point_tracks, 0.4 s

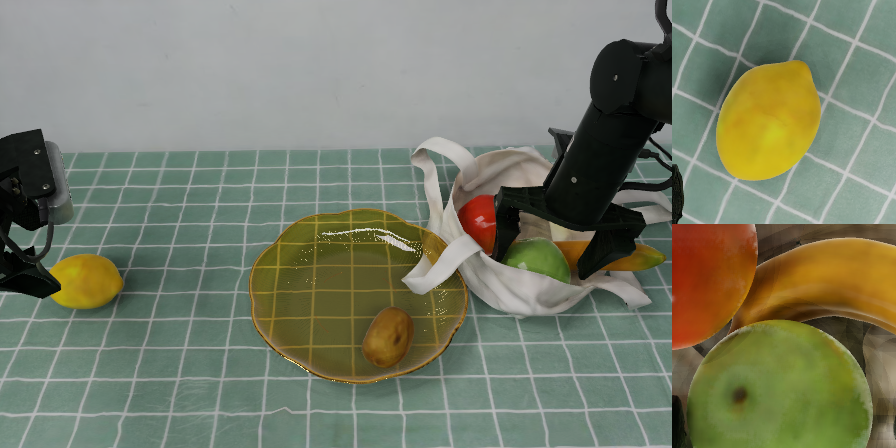R 227 38 619, -13 72 68, 98 19 -1, 89. L -305 29 578, 23 53 81, 43 70 -58, 88. Camera 546, -2 -70 -72
0: (590.2, 173.0, 0.538)
1: (493.6, 249.2, 0.620)
2: (590.7, 267.7, 0.619)
10: (-53.6, 182.5, 0.481)
11: (46.1, 292.2, 0.547)
12: (33.3, 215.6, 0.609)

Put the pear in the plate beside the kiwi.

0: (578.2, 181.8, 0.550)
1: (487.8, 258.0, 0.630)
2: (579.2, 274.4, 0.629)
10: (-59.6, 175.8, 0.443)
11: (72.6, 274.6, 0.516)
12: (30.3, 210.6, 0.573)
